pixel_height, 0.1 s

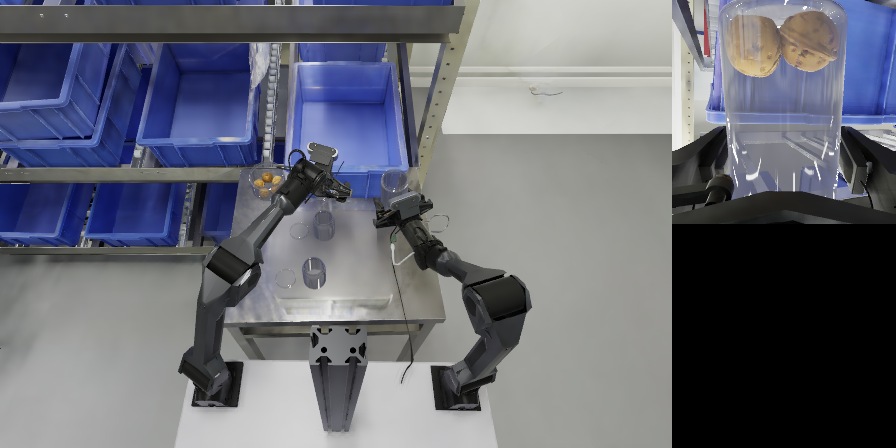R 159 848 642, -31 20 93, -94 10 -33, 72. L -22 828 657, 17 84 51, -94 -2 34, 72. Camera 1004, 0 84 55, 100 0 0

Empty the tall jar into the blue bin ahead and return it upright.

R389167263529493471485 L327189174500501500485
